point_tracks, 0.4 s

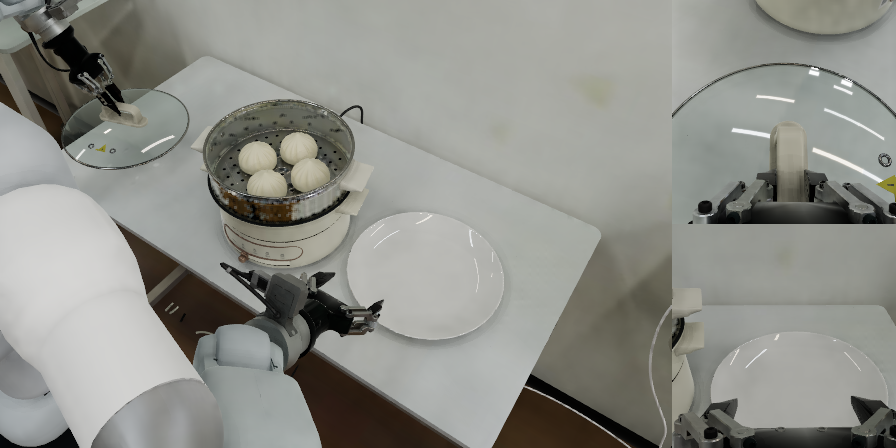R 34 101 892, 50 -21 84, 82 43 -38, 90. L -484 -260 1281, 47 68 56, -30 72 -62, 22. Camera 966, 0 -65 -76
0: (316.7, 315.3, 0.792)
1: (329.0, 272.3, 0.913)
2: (387.7, 306.1, 0.871)
10: (80.9, 62.6, 1.213)
11: (114.4, 113.4, 1.267)
12: (124.6, 102.1, 1.294)

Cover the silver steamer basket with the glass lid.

0: (316.6, 315.3, 0.792)
1: (328.9, 272.3, 0.913)
2: (387.7, 306.2, 0.871)
10: (80.8, 58.1, 1.201)
11: (118.0, 106.1, 1.262)
12: (122.6, 100.7, 1.275)
